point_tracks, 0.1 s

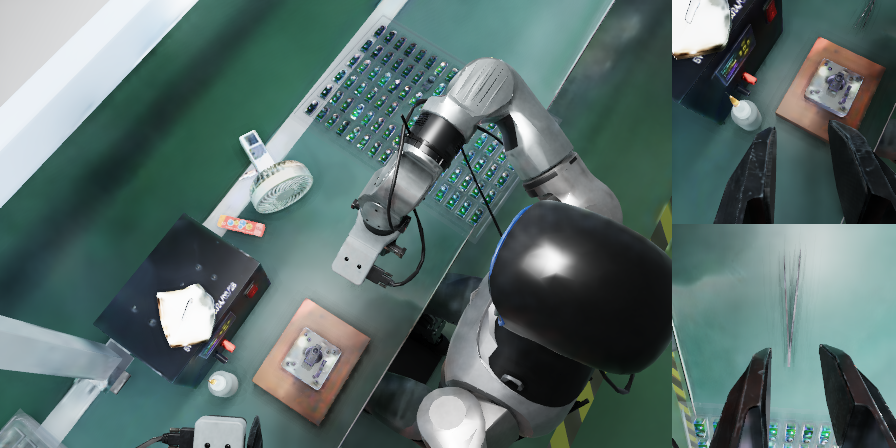R 57 33 799, -3 39 92, -85 -50 18, 25. L -109 234 609, 5 -42 91, 100 6 -3, 25. Camera 851, 0 -34 -94
0: (382.3, 214.1, 0.689)
1: (386.5, 253.5, 0.795)
2: (360.9, 238.4, 0.803)
10: (214.6, 522.0, 0.500)
11: (261.2, 426.6, 0.608)
12: (222.4, 423.9, 0.609)

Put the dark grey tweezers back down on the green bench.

done
